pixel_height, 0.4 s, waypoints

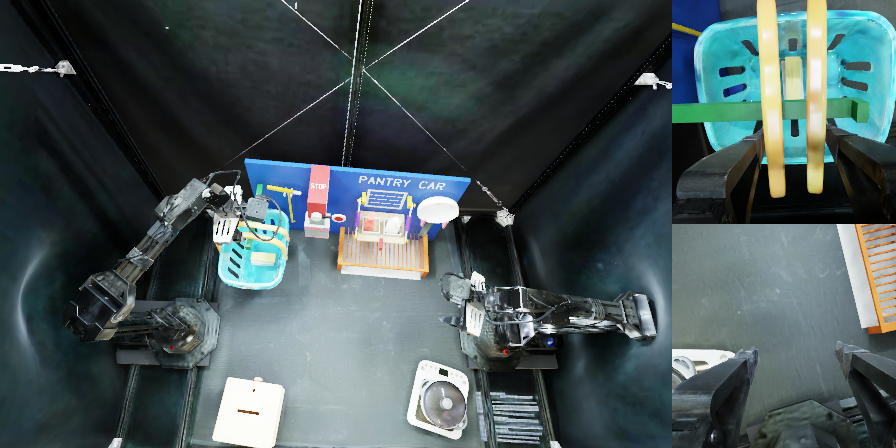R 327 1000 263, -54 83 14, 26 1 96, 60. L -205 957 450, 29 96 1, -8 3 -100, 45. Camera 1244, 4 89 45, 100 -5 0

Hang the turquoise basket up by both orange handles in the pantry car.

R444307244500500500499 L243231283499500501516
